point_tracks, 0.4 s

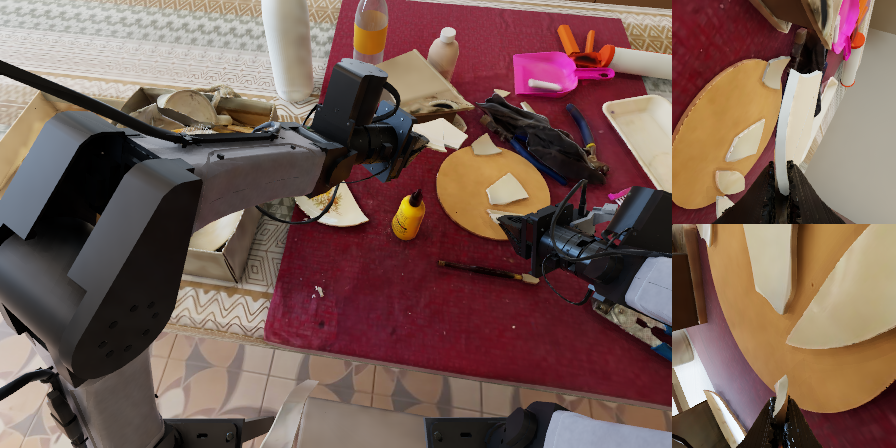R 280 -4 576, -34 -35 87, 22 87 44, 5. L 136 -133 562, 77 -16 62, 30 -77 -57, 7. Camera 561, 0 -45 -89
0: (574.5, 251.8, 0.472)
1: (506.2, 214.7, 0.571)
2: (506.3, 227.8, 0.582)
10: (367.6, 143.1, 0.488)
11: (424.4, 133.8, 0.555)
12: (417.1, 149.0, 0.570)

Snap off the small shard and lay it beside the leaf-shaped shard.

0: (564.6, 260.8, 0.489)
1: (497.6, 224.1, 0.586)
2: (498.3, 234.0, 0.596)
10: (367.6, 143.2, 0.488)
11: (423.4, 135.8, 0.557)
12: (418.0, 147.0, 0.568)
